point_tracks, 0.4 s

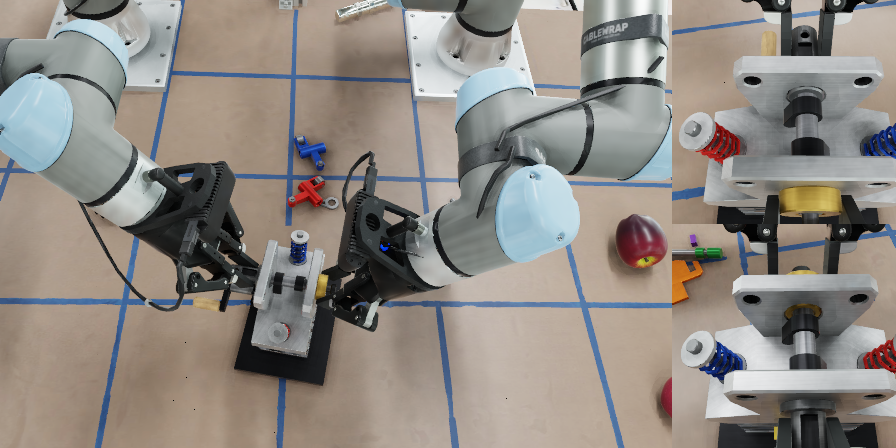R -117 62 688, 50 52 69, -16 84 -51, 20. L -8 82 688, -61 30 73, 16 -86 49, 34. Camera 799, 6 -50 -87
0: (178.1, 223.9, 0.605)
1: (248.2, 258.4, 0.698)
2: (240.4, 286.5, 0.678)
10: (394.6, 265.2, 0.600)
11: (333.3, 269.4, 0.701)
12: (326.4, 308.1, 0.675)

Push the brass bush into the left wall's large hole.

0: (176.3, 222.0, 0.602)
1: (247.8, 253.6, 0.698)
2: (237.9, 288.8, 0.672)
10: (396.8, 264.4, 0.598)
11: (335.7, 263.0, 0.702)
12: (326.7, 312.8, 0.669)
